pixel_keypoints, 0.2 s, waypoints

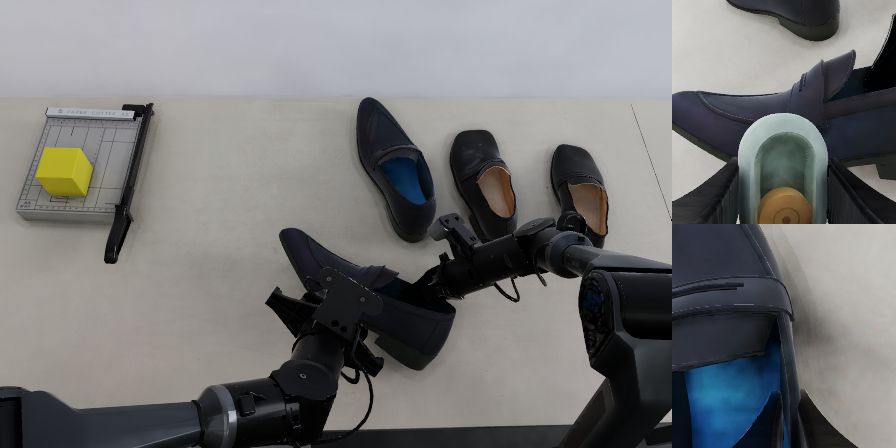R 120 112 857, -77 37 52, 52 -11 85, 6. L -2 116 731, 16 -25 95, 82 57 2, 42. Camera 859, 4 -47 -88

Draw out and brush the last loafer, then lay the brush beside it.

R637579508566620498571617493 L493693504512633502501619502
